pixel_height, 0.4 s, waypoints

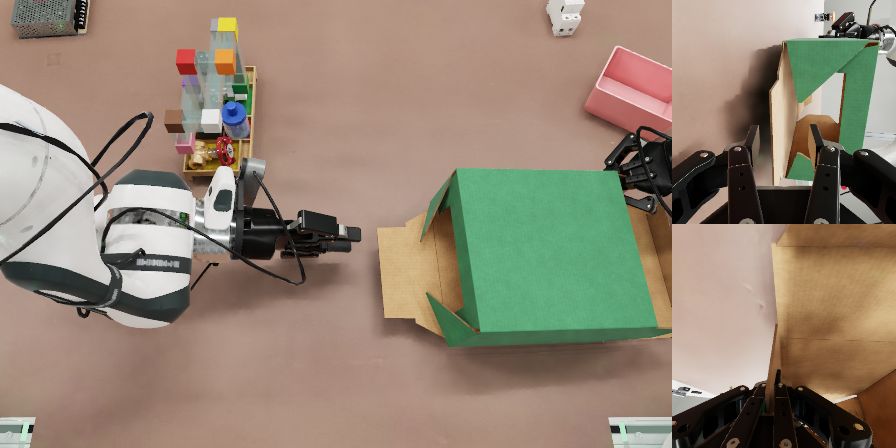R 405 757 390, -74 67 2, 4 8 -100, 4. L 26 752 297, 96 28 4, 28 -96 -3, 44. Camera 834, 1 92 40, 100 -1 0

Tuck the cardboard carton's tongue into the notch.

R588186077501499500496 L348240079501500500499
